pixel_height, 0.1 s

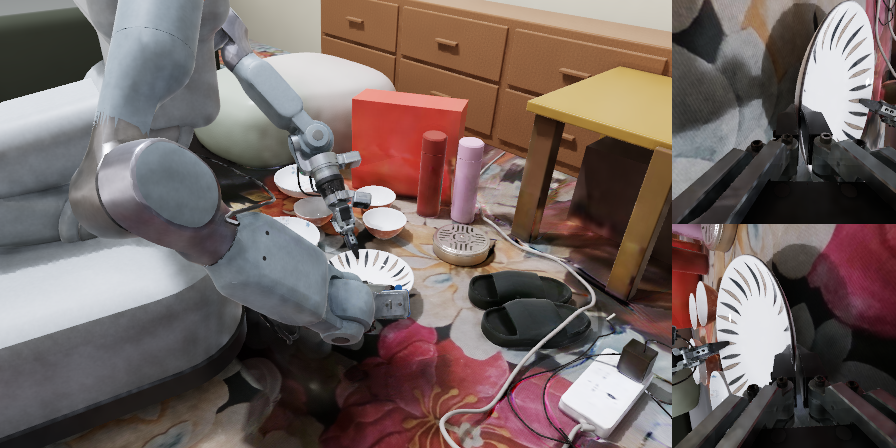R 71 704 822, 20 63 75, 5 75 -65, 5. L 48 707 1002, 34 65 -68, 15 -75 -64, 5. Camera 758, 0 53 85, 100 0 0

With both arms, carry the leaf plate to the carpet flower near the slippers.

R378317052499495500495 L359263050500496500495
